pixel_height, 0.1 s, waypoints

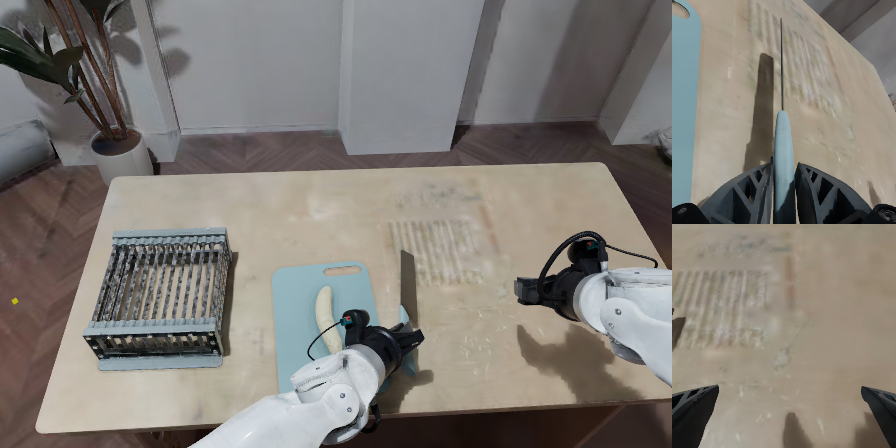R 360 703 479, -3 75 67, 100 0 5, 88. L 133 805 459, 51 48 71, 73 -68 -7, 12. Camera 864, 2 75 66, 100 -2 0

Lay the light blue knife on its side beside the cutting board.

R548288163500500499501 L403338037499500499495
